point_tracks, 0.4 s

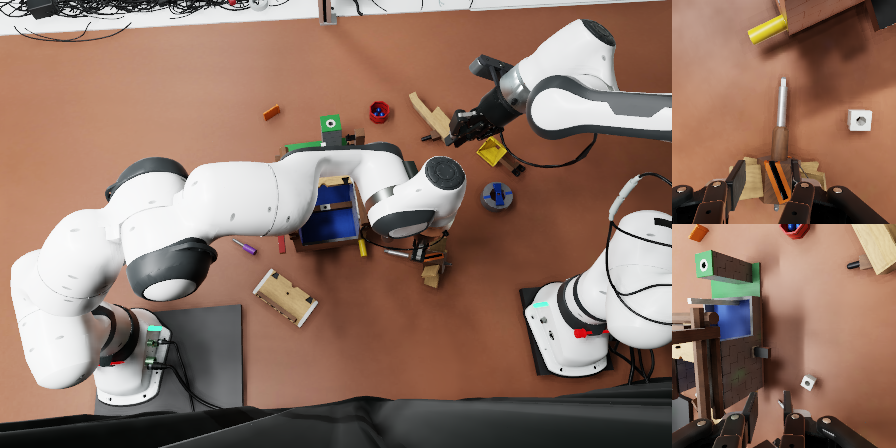R 264 -186 1026, -48 37 79, 86 6 50, 25. L 198 52 1093, 5 40 92, 27 -89 37, 42. Camera 1171, -1 -35 -94
0: (494.9, 110.5, 0.931)
1: (446.6, 139.3, 1.014)
2: (461.5, 142.3, 1.037)
10: (425.8, 226.1, 0.983)
11: (421.8, 234.4, 1.104)
12: (416.6, 257.8, 1.082)

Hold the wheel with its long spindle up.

0: (494.8, 110.5, 0.930)
1: (446.6, 139.4, 1.014)
2: (461.4, 142.4, 1.037)
10: (428.9, 227.6, 1.002)
11: (423.3, 234.7, 1.124)
12: (417.3, 257.6, 1.102)
